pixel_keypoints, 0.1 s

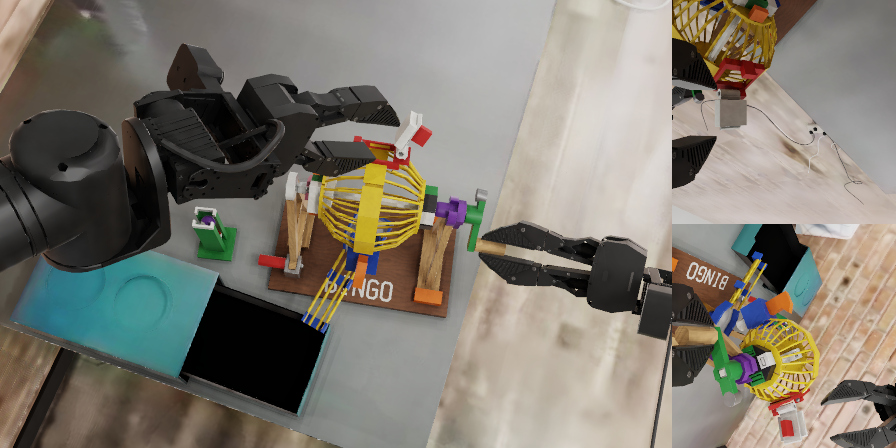R 194 28 876, -90 -20 38, 14 -97 -19, 17. L 41 -97 760, 71 -4 70, 49 -68 -54, 45. Camera 1013, 0 -33 -94

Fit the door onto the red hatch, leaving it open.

R755567500653552499658516501 L456356497557325492525399496
